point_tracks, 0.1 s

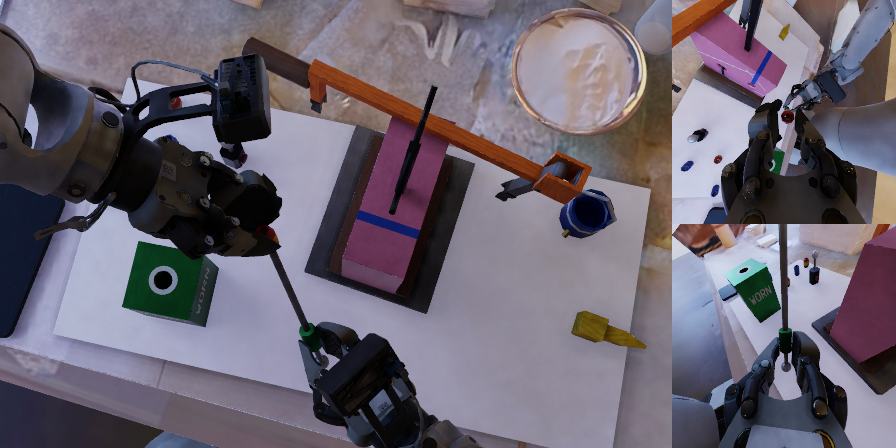R -24 117 784, -68 -60 43, 73 -61 31, 17. L -62 8 654, 75 36 56, 11 76 -64, 17. Camera 864, 0 -20 -98
0: (397.2, 426.0, 0.732)
1: (298.6, 353.1, 0.778)
2: (325.7, 329.3, 0.789)
10: (134.7, 176.6, 0.587)
11: (263.5, 250.6, 0.642)
12: (261.4, 216.8, 0.665)

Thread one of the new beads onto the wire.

0: (397.3, 425.9, 0.732)
1: (304.9, 347.7, 0.780)
2: (319.6, 334.7, 0.787)
10: (157.7, 214.9, 0.619)
11: (277.6, 275.7, 0.679)
12: (276.3, 257.7, 0.692)
